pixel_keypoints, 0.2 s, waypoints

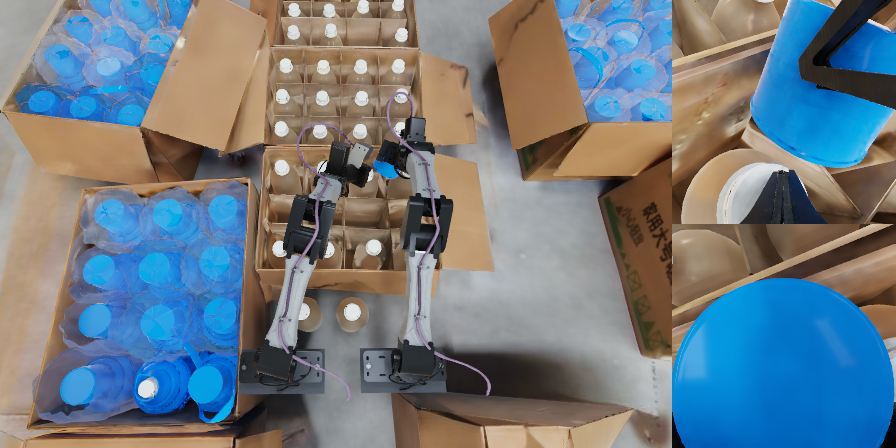R 192 -212 1121, -14 -11 98, 91 37 17, 86. L 107 -183 1130, 65 -24 72, 73 45 -51, 0. Camera 1388, 1 -33 -94

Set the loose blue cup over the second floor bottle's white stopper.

R570397495548395499566407493 L508430508532426510528423510
